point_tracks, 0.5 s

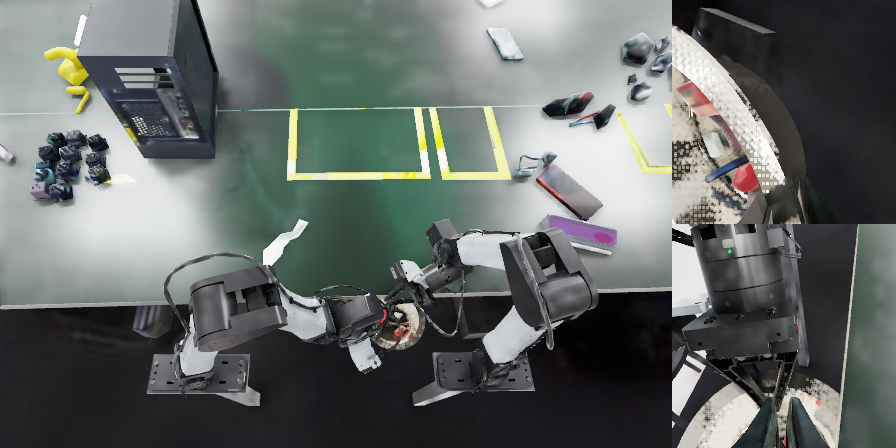R 125 175 930, -82 50 26, -29 -77 57, 8. L 84 252 991, 49 26 83, -80 52 31, 13. Camera 939, 1 -46 -89
0: (437.2, 276.0, 0.898)
1: (392.8, 306.1, 0.922)
2: (388.3, 295.4, 0.938)
10: (347.4, 324.9, 0.891)
11: (365.0, 330.7, 0.996)
12: (376.1, 324.8, 0.986)

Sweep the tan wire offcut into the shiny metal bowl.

0: (490.0, 250.4, 0.870)
1: (433.5, 265.5, 0.913)
2: (435.4, 241.4, 0.943)
10: (347.4, 325.0, 0.891)
11: (367.1, 329.6, 0.994)
12: (373.9, 326.0, 0.988)
